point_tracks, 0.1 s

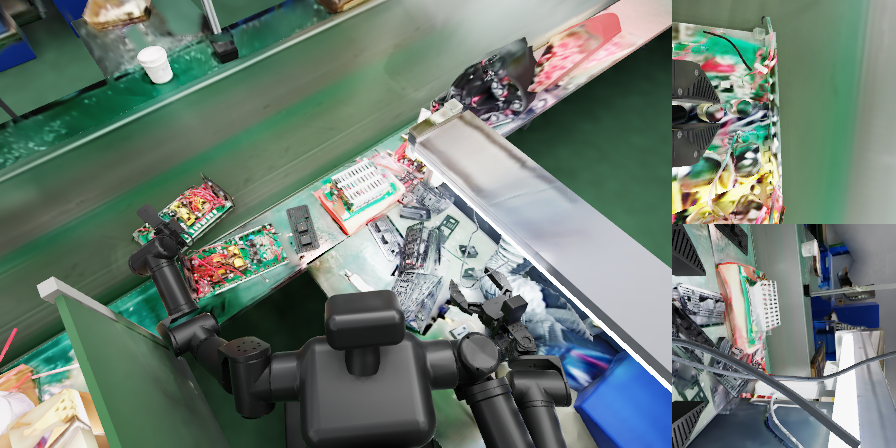R 369 135 1112, -35 -65 68, 93 -30 19, 108. L -612 23 1416, -42 0 91, 70 -64 32, 19. Camera 1278, -2 -49 -87
0: (490.7, 304.2, 1.031)
1: (445.2, 278.5, 1.100)
2: (484.1, 264.1, 1.125)
10: (169.0, 231.0, 1.307)
11: (172.6, 226.9, 1.422)
12: (163.5, 233.9, 1.409)

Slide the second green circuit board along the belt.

10: (172.4, 234.2, 1.313)
11: (175.0, 231.4, 1.426)
12: (170.2, 234.7, 1.420)
